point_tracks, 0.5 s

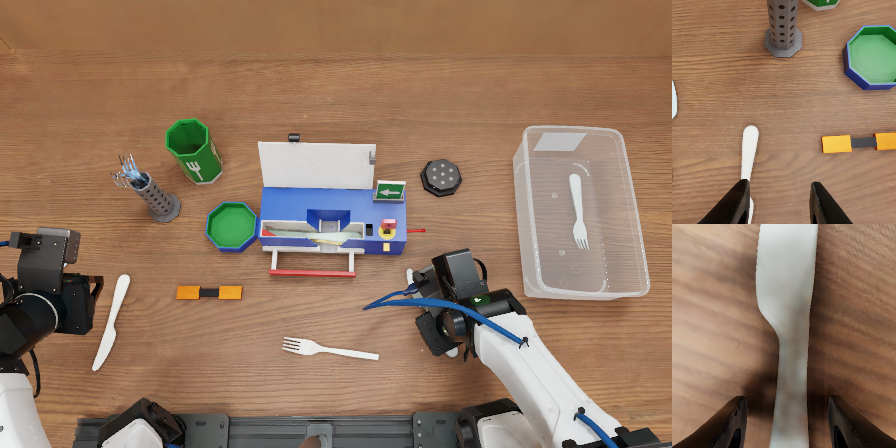R 181 180 835, -4 28 96, 88 -44 17, 40. L -350 82 666, 6 -25 97, 100 7 -5, 30. Camera 861, -1 -35 -94
0: (458.4, 320.8, 0.720)
1: (424.2, 334.5, 0.830)
2: (453.1, 318.1, 0.840)
10: (27.6, 320.1, 0.550)
11: (103.9, 283.8, 0.665)
12: (69.4, 281.0, 0.667)

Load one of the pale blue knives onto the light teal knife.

0: (458.1, 321.7, 0.722)
1: (428.5, 332.7, 0.834)
2: (449.6, 320.9, 0.841)
10: (27.5, 320.0, 0.550)
11: (104.0, 283.8, 0.665)
12: (69.3, 280.9, 0.667)
